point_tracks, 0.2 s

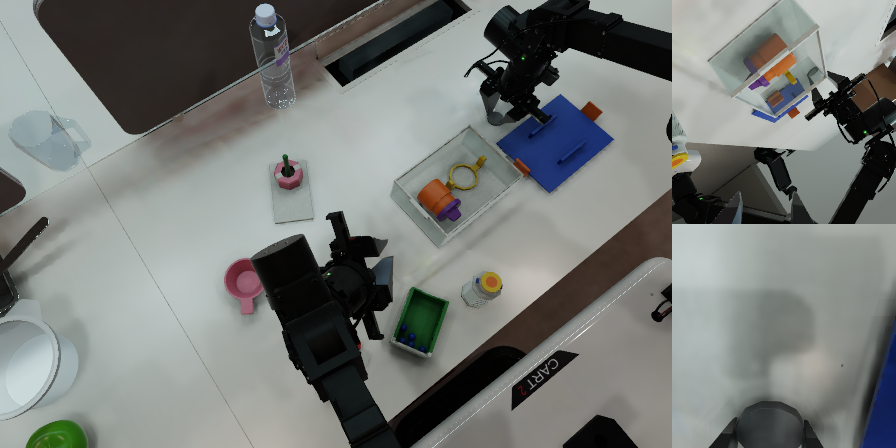R 324 -217 903, -1 37 93, 64 72 -28, 31. L 66 38 606, 52 -37 77, -29 -92 -24, 24. Camera 772, 0 -37 -93
0: (519.7, 75.9, 0.792)
1: (487.3, 108.1, 0.911)
2: (505.9, 124.5, 0.896)
10: (338.8, 295.2, 0.514)
11: (380.3, 237.0, 0.601)
12: (388.8, 266.3, 0.612)

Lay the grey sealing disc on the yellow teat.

0: (523.3, 70.4, 0.776)
1: (492.4, 106.2, 0.892)
2: (506.2, 118.3, 0.882)
10: (338.8, 295.2, 0.514)
11: (380.2, 236.6, 0.601)
12: (388.9, 266.6, 0.612)
